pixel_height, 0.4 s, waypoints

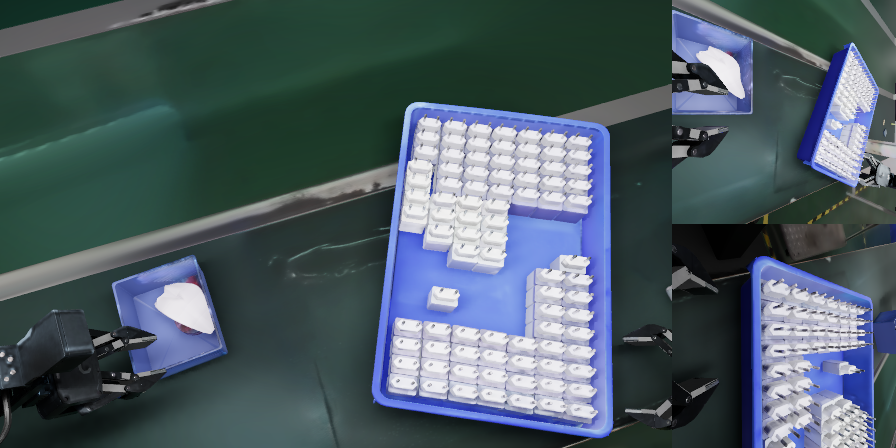R 397 817 85, -68 73 10, 15 0 99, 88. L -227 708 93, 64 73 24, 36 0 -93, 36. Camera 848, 0 94 35, 100 0 0

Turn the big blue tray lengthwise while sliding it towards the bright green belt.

R623376028500500500499 L146359140500500500501
